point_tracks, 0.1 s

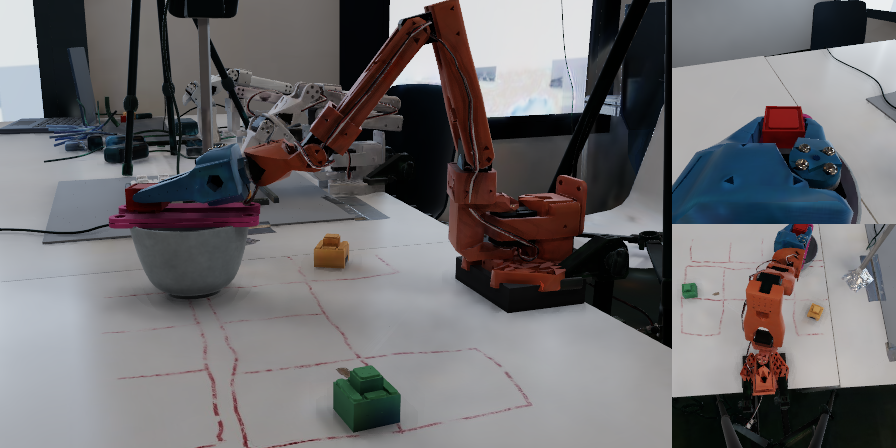R -170 -29 673, -97 22 6, 1 -22 97, 30. Camera 233, 0 -97 -25
0: (277.6, 163.0, 0.665)
1: (143.2, 197.8, 0.649)
2: (157.4, 187.8, 0.698)

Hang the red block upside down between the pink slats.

0: (277.5, 163.3, 0.665)
1: (140.6, 200.4, 0.641)
2: (159.5, 186.5, 0.706)
